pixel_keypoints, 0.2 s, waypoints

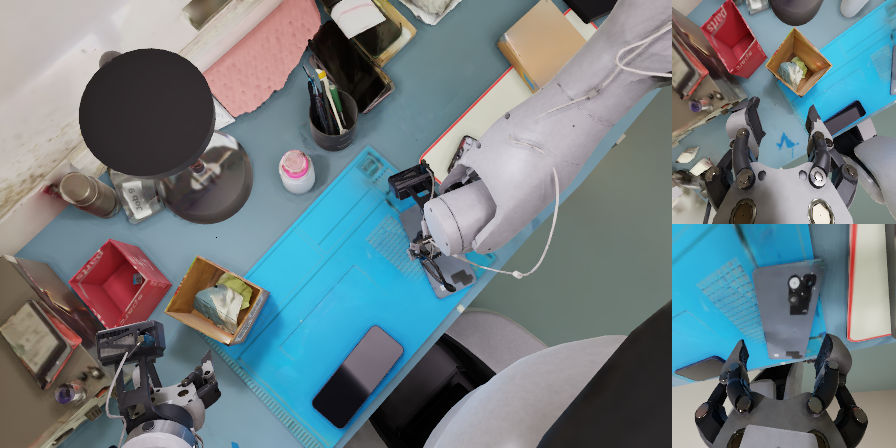R 173 33 965, -1 18 98, 91 -40 8, 97. L -199 185 735, -12 -33 93, 97 -23 4, 59. Camera 998, 0 -17 -99

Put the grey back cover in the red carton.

R612516532568554528630511528 L334804500379700500317724500
